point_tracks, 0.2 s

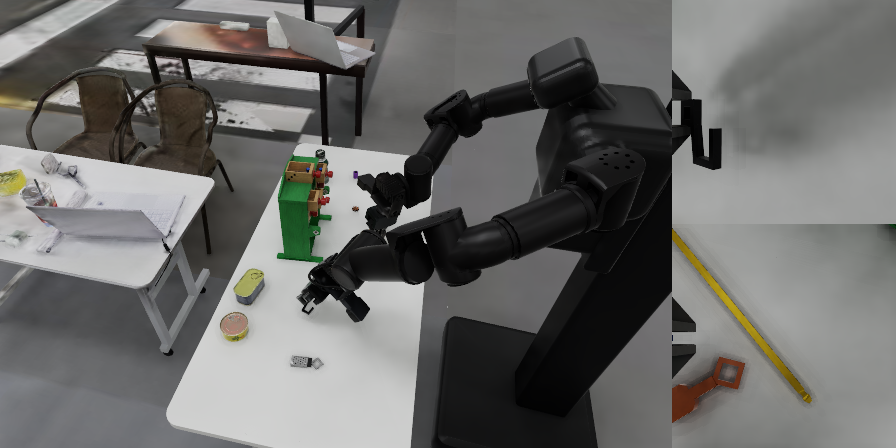R 123 46 1373, -13 71 70, 87 -26 42, 9. L -88 201 1229, -48 39 78, -53 58 -62, 18. Camera 1042, 0 -73 -69
0: (383.1, 210.6, 1.289)
1: (371.5, 240.0, 1.367)
2: (379.3, 237.4, 1.379)
10: (324.2, 284.0, 1.135)
11: (300.3, 301.0, 1.217)
12: (308.3, 291.7, 1.241)

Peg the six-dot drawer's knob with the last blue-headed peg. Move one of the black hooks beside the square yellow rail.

0: (384.2, 206.7, 1.273)
1: (368.8, 233.3, 1.356)
2: (373.8, 231.4, 1.366)
10: (328.2, 281.8, 1.135)
11: (307.3, 294.4, 1.228)
12: (312.1, 289.9, 1.239)
